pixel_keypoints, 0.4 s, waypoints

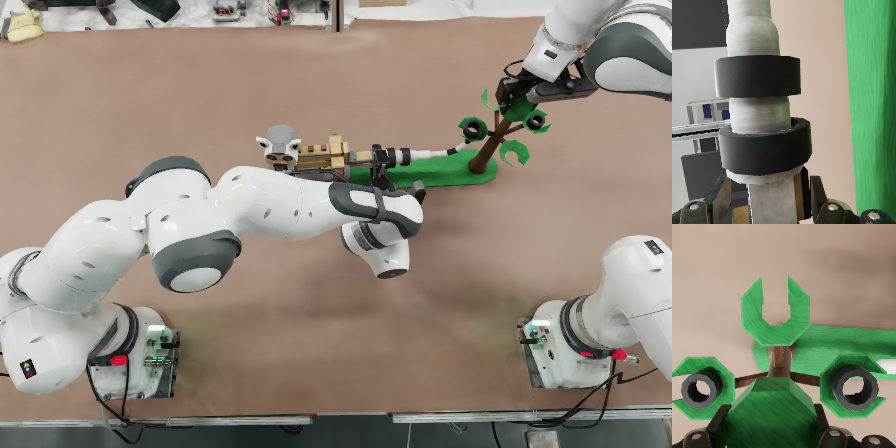R 406 -263 895, 1 36 93, -99 14 -4, 59. L 103 -182 1071, -9 -82 56, -4 57 82, 57. Camera 1032, -1 -35 -94

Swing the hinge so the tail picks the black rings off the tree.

R703271503687326502670330504 L547451502538412499542386506
